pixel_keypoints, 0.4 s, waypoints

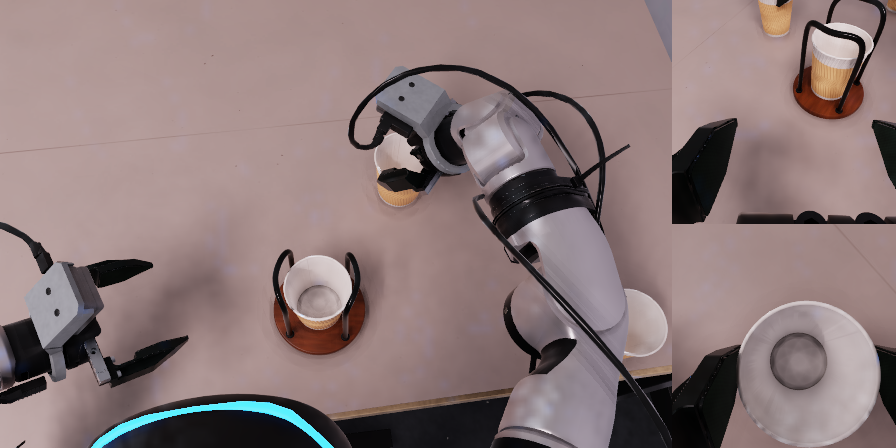R 75 -77 690, -46 7 89, 55 -76 34, 70. L -170 77 566, 78 -24 57, 51 78 -36, 81. Camera 678, 0 -40 -92

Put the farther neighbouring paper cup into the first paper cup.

R650343356552442372583345379 L188688500346691498302553501
